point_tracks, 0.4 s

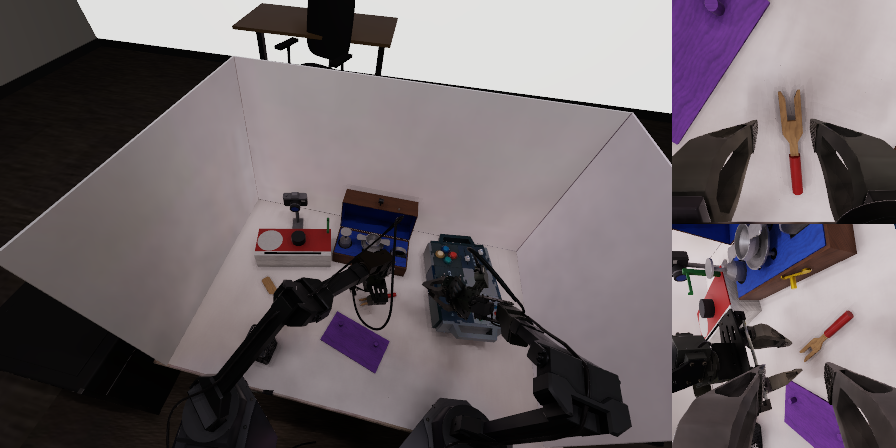R 282 197 883, -60 -9 80, 52 72 46, 41. L 112 248 1001, -14 67 73, -15 -74 66, 46. Camera 987, 3 -63 -78
0: (467.3, 301.1, 0.787)
1: (425.6, 282.9, 0.868)
2: (433.1, 295.4, 0.897)
10: (377.0, 277.6, 0.914)
11: (366.5, 288.0, 1.022)
12: (370.7, 305.4, 0.979)

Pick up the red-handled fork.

0: (467.5, 301.4, 0.787)
1: (425.4, 284.1, 0.868)
2: (432.9, 296.9, 0.896)
10: (379.8, 277.3, 0.916)
11: (368.9, 286.9, 1.026)
12: (374.2, 304.0, 0.986)
